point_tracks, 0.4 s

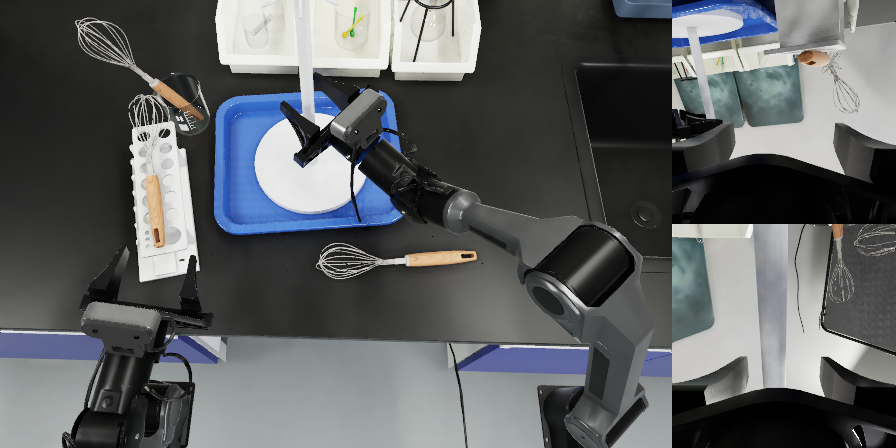R -47 -187 730, -74 -67 11, -67 69 -29, 61. L -243 50 682, 11 -90 43, -99 -16 -7, 86. Camera 807, 1 -40 -92
0: (365.0, 149.8, 0.717)
1: (322.7, 79.1, 0.741)
2: (284.5, 113.4, 0.718)
10: (132.4, 349.2, 0.630)
11: (118.1, 254.9, 0.678)
12: (196.5, 266.5, 0.686)

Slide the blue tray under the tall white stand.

0: (396.2, 176.0, 0.711)
1: (353.0, 105.2, 0.741)
2: (315.1, 139.8, 0.716)
